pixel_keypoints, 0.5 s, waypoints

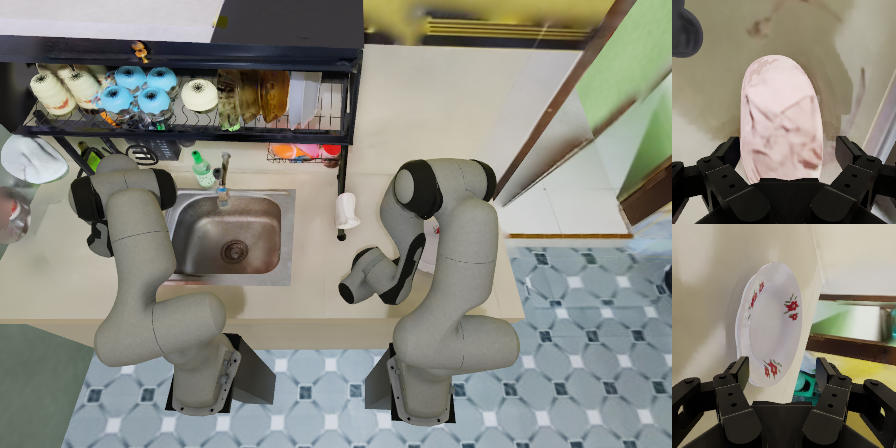R 259 127 1293, 70 -24 67, 37 -68 -63, 60. L -778 95 1413, 0 51 86, 96 -23 13, 85. Camera 1312, 2 -49 -87

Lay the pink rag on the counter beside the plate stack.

R552570500568563498577544503 L287517515308536512295540517
